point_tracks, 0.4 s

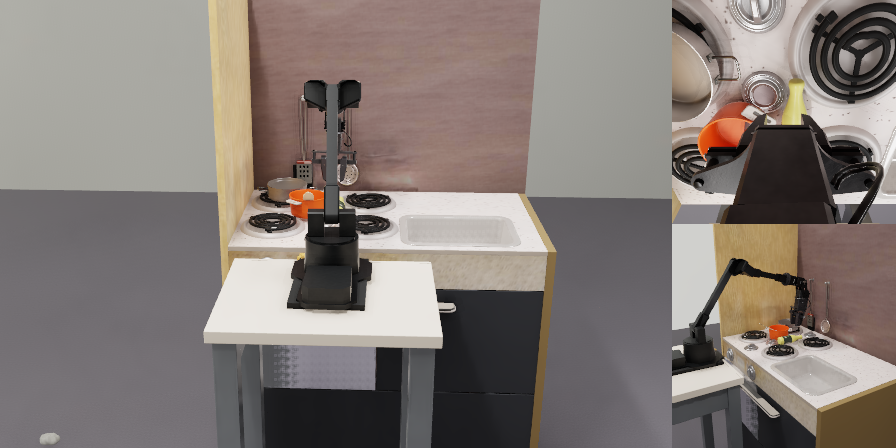R -5 -110 1903, -2 98 20, 100 3 -6, 30. Camera 623, 0 -94 -34
0: (334.8, 122.7, 1.879)
1: (322.9, 175.3, 1.905)
2: (344.7, 176.0, 1.902)

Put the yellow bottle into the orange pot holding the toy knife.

0: (338.7, 128.8, 1.905)
1: (327.0, 181.2, 1.922)
2: (348.4, 181.7, 1.919)
